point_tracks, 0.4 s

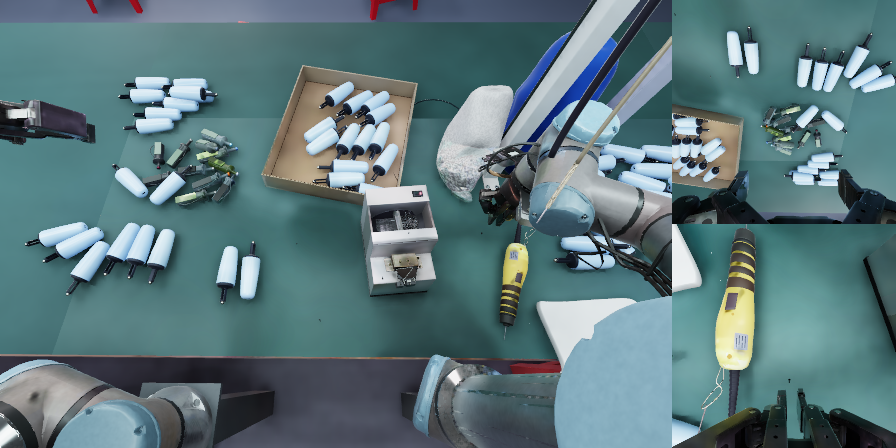R 361 -12 754, 0 43 90, -96 -24 12, 13. L -365 -117 438, 3 -6 100, -100 -1 3, 88. Camera 757, -1 -43 -90
0: (522.3, 191.1, 0.645)
1: (503.0, 220.2, 0.752)
2: (488.2, 216.7, 0.756)
10: (-49.3, 108.8, 0.319)
11: (18.5, 134.9, 0.440)
12: (98.5, 134.7, 0.437)

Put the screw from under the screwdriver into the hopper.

0: (518.4, 194.8, 0.658)
1: (499.9, 223.0, 0.764)
2: (485.5, 219.5, 0.768)
